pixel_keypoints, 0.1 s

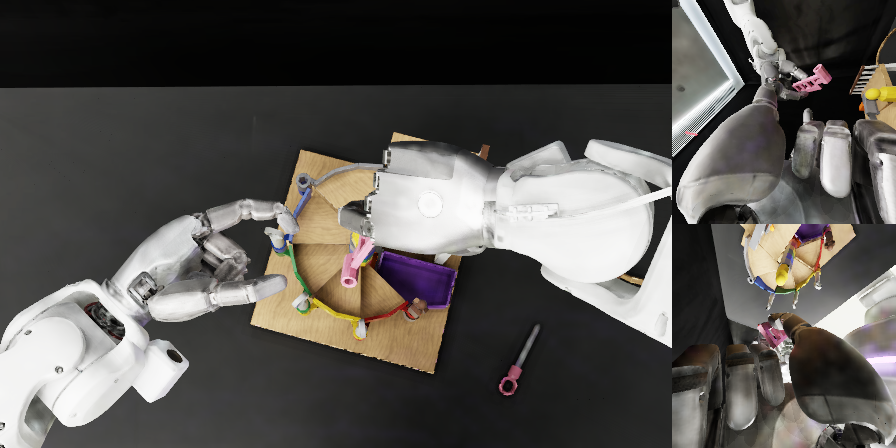R 40 -9 700, -24 -5 97, 88 41 24, 4, tips -43 -88 190, -41 -98 190, -26 -77 96, -8 -80 90, 10 -86 79. L -51 33 689, 99 6 -13, 14 -71 69, 55, tips -53 64 197, -52 128 197, -25 79 99, -6 81 93, 14 87 84. Camera 1030, 0 -20 -98

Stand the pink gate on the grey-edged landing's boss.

R589493499533477499551490498t500500500i500500500r500500500l500500500 L322540500453508502436603498i500500500m500500500
